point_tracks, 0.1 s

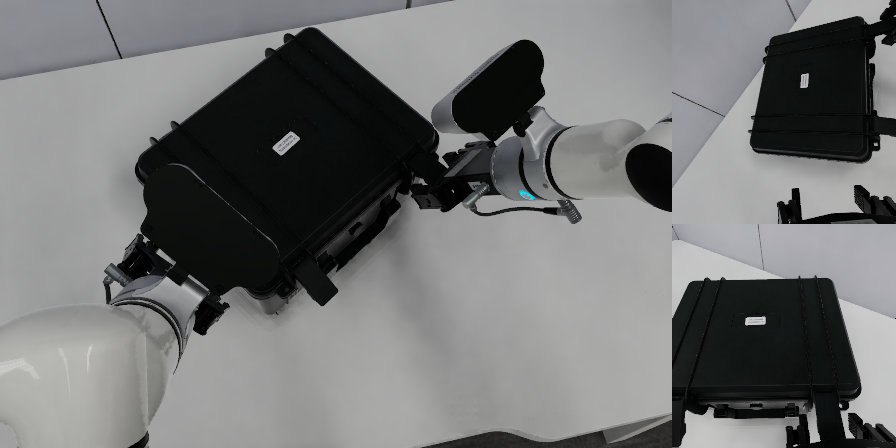R 109 -50 782, -37 -1 93, 71 -65 28, 48. L -138 45 659, -7 -14 99, 76 64 15, 60. Camera 824, 0 -41 -91
0: (506.8, 169.6, 0.671)
1: (417.9, 196.6, 0.773)
2: (461.3, 156.1, 0.791)
10: (157.9, 309.5, 0.541)
11: (215.4, 303.5, 0.665)
12: (143.8, 246.4, 0.653)

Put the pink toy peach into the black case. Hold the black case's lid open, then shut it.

0: (514.3, 167.0, 0.660)
1: (422.7, 197.0, 0.761)
2: (466.8, 156.1, 0.781)
10: (158.2, 309.7, 0.541)
11: (216.0, 303.8, 0.665)
12: (143.5, 246.0, 0.653)
